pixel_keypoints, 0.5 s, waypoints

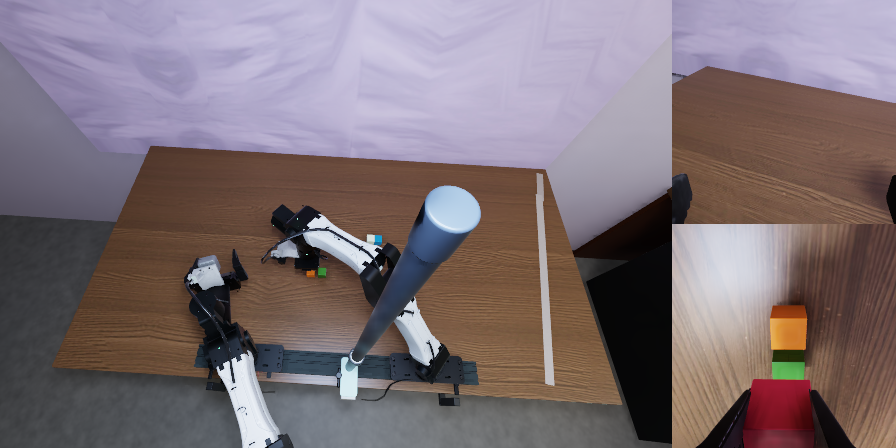R -80 118 975, -1 49 87, 4 -87 49, 24. L -318 91 861, -24 -79 57, 97 -23 8, 96. Camera 1009, 2 -49 -87

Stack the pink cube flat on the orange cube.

R471541544472568546473559533 L383613500404542501359560500
